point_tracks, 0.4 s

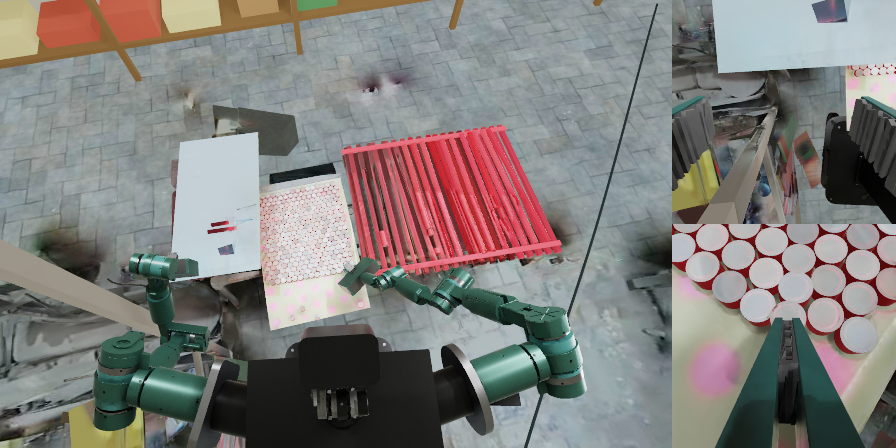R 43 190 1611, -36 -4 93, 70 -67 25, 0. L -480 154 1245, -2 20 98, 100 -9 4, 80. Camera 1576, -2 -41 -91
0: (359.1, 275.7, 1.499)
1: (344.9, 272.7, 1.608)
2: (348.4, 269.3, 1.613)
10: (167.0, 269.9, 1.127)
11: (198.4, 271.7, 1.247)
12: (166.1, 274.6, 1.243)

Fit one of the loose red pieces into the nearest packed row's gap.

0: (361.2, 277.7, 1.462)
1: (345.4, 275.6, 1.569)
2: (351.3, 269.8, 1.577)
